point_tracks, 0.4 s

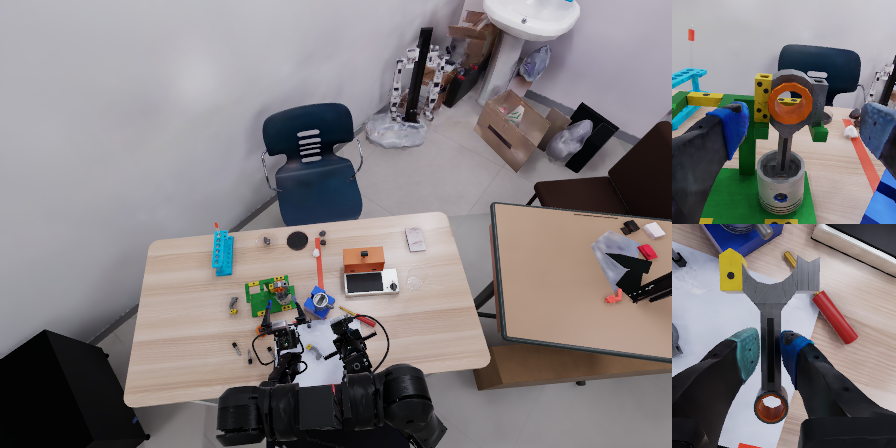R 30 338 1110, -13 -15 98, 90 -43 6, 13. L -173 241 1143, -17 -93 32, 98 -19 -1, 69. Camera 1251, -2 -50 -87
0: (352.5, 351.8, 0.992)
1: (340.9, 334.9, 1.109)
2: (350.4, 330.2, 1.111)
10: (286.7, 337.8, 1.105)
11: (295.6, 296.6, 1.142)
12: (268.3, 301.7, 1.143)

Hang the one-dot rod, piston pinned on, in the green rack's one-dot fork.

0: (359.2, 351.0, 0.963)
1: (347.9, 328.8, 1.078)
2: (353.4, 325.1, 1.077)
10: (289.2, 341.1, 1.075)
11: (299.8, 299.4, 1.124)
12: (273.3, 304.9, 1.138)
